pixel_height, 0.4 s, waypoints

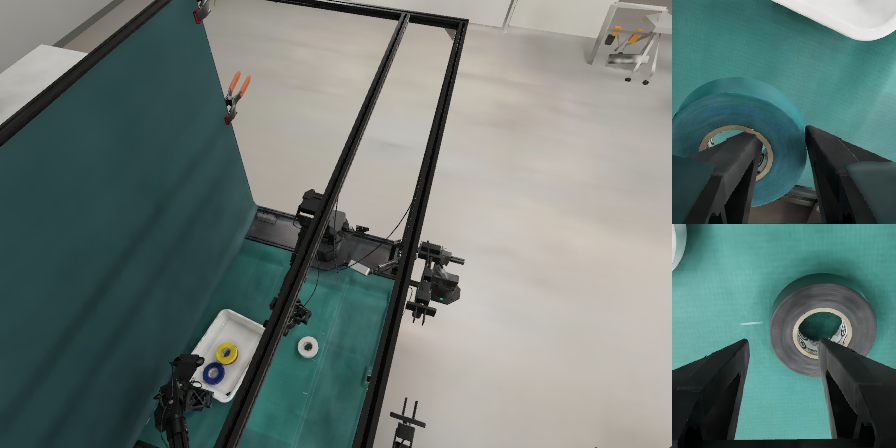R -167 1403 550, 0 100 -2, -92 1 39, 37. L -452 1330 233, 1 100 0, 100 -1 0, 22. Camera 1459, 0 82 58, 100 0 0

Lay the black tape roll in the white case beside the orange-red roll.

R293322020502500499499 L195405129500500500478
